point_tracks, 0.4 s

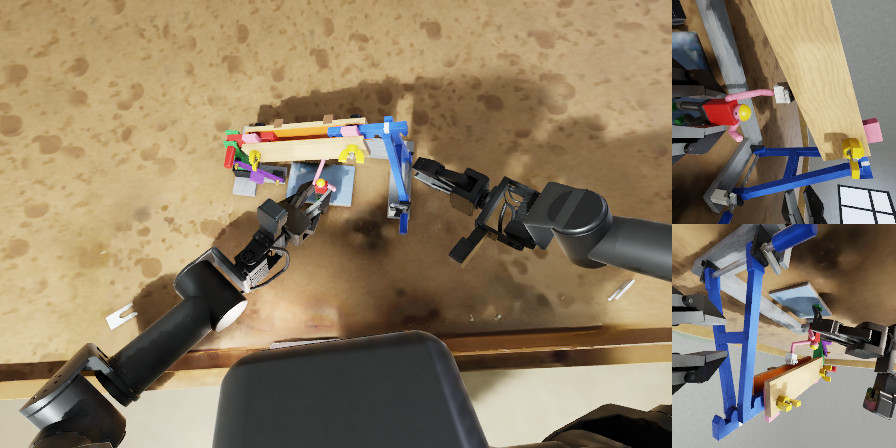R 168 -104 769, -77 -48 42, -29 -32 -90, 29. L -33 -68 837, 59 -69 41, 80 57 -19, 28. Camera 848, 0 -31 -95
0: (480.5, 198.3, 0.719)
1: (424.2, 175.6, 0.791)
2: (421.9, 164.5, 0.747)
10: (283.2, 231.6, 0.788)
11: (329.3, 198.0, 0.832)
12: (311.1, 185.2, 0.841)

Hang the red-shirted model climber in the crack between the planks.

0: (480.4, 198.3, 0.719)
1: (424.1, 175.6, 0.791)
2: (421.8, 164.2, 0.746)
10: (282.0, 230.4, 0.782)
11: (325.5, 194.4, 0.827)
12: (312.8, 185.6, 0.834)
